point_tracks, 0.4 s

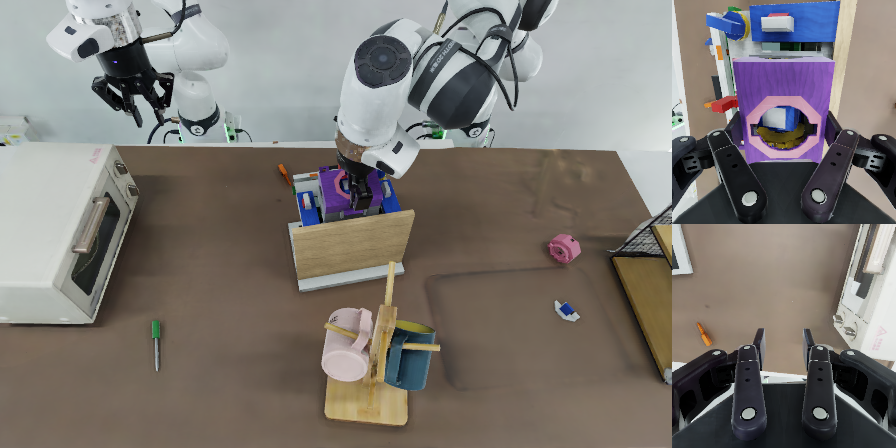R -353 -199 796, -3 58 81, -99 10 -10, 36. L 28 -72 822, -8 37 93, 20 92 -35, 76. Camera 884, 2 -58 -81
0: (125.5, 62.6, 0.698)
1: (164.9, 118.1, 0.799)
2: (134.4, 120.2, 0.793)
10: (358.1, 155.3, 0.711)
11: (355.6, 209.4, 0.805)
12: (345.4, 166.0, 0.838)

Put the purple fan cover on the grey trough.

0: (125.6, 62.6, 0.698)
1: (165.2, 118.1, 0.799)
2: (134.3, 120.2, 0.793)
10: (358.3, 152.6, 0.712)
11: (353.6, 197.7, 0.813)
12: (347.8, 173.0, 0.833)
